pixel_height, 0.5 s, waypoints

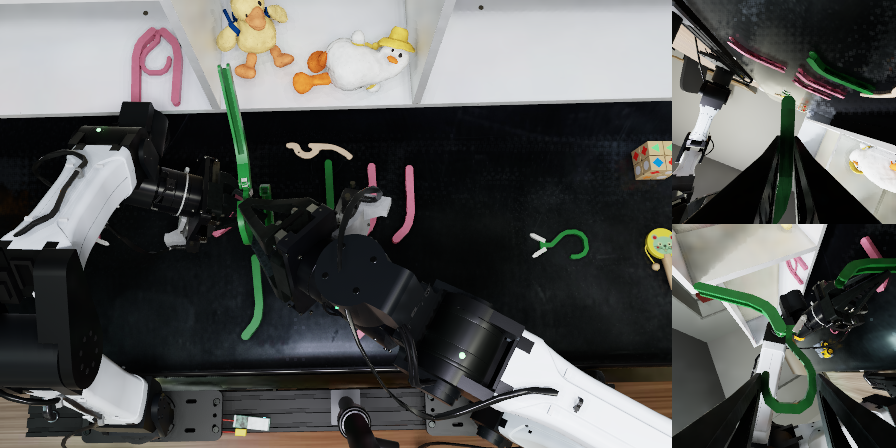R -77 568 141, -74 39 55, 10 87 -49, 46. L -100 765 208, 89 45 -10, -7 35 93, 11. Camera 891, 1 97 24, 100 -1 0

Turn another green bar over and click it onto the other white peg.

R252228317498501500454 L255209162497493491489
